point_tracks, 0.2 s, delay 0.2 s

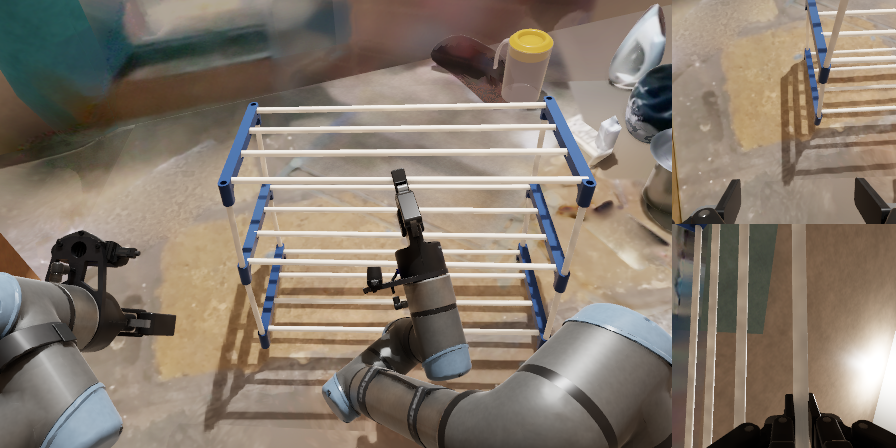R 103 -75 872, -24 -97 10, -9 -9 -99, 13. L -280 140 757, 11 21 97, 99 4 -12, 88. Camera 1057, -8 -66 -75
0: (417.5, 249.2, 0.860)
1: (398.7, 179.4, 0.889)
2: (399.3, 175.9, 0.856)
10: (91.3, 320.2, 0.641)
11: (174.6, 325.2, 0.751)
12: (102.5, 320.5, 0.764)

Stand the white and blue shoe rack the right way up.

0: (417.5, 268.6, 0.860)
1: (398.5, 197.0, 0.877)
2: (398.8, 196.0, 0.857)
